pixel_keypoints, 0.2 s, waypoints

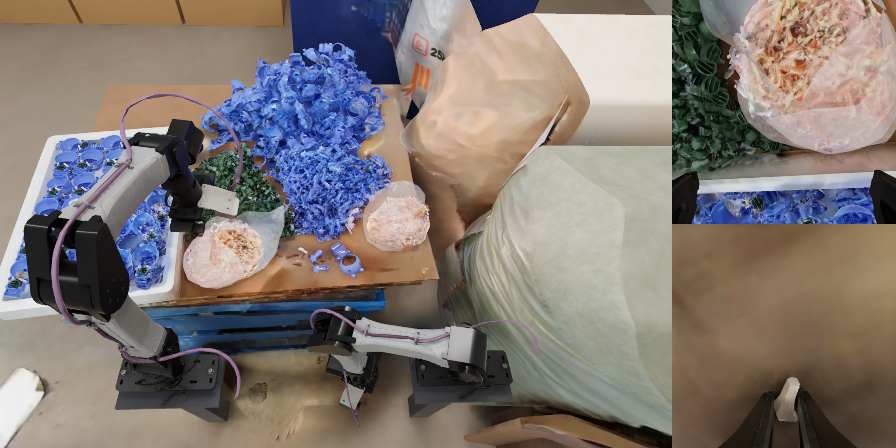R 75 507 1251, 2 48 88, -92 -34 21, 12. L -302 -22 872, -1 42 91, -6 91 -42, 88. Camera 1335, 3 -55 -83

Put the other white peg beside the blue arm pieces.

R523724500524734501518730499 L349446501363521499372453502
